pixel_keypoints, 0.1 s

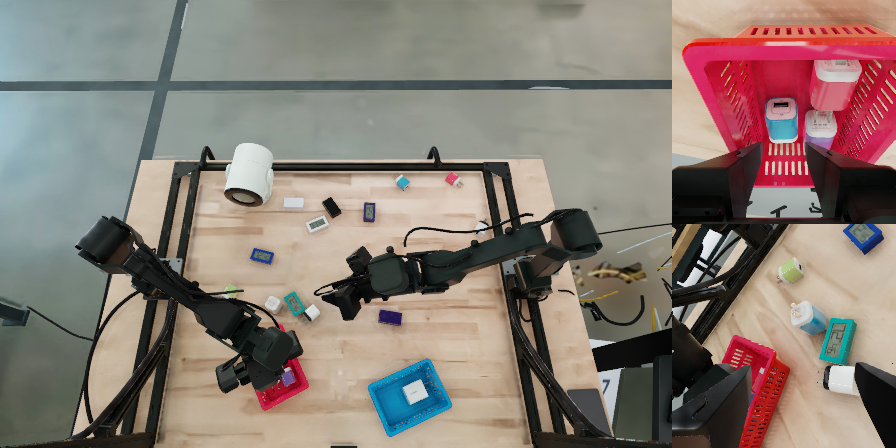R -9 153 897, -86 21 46, 39 -30 87, 54. L -152 349 917, 21 76 62, 89 -40 19, 37. Camera 1027, 0 -43 -91

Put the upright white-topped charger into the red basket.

R544591500488614497503590503 L415678483446713485420734484
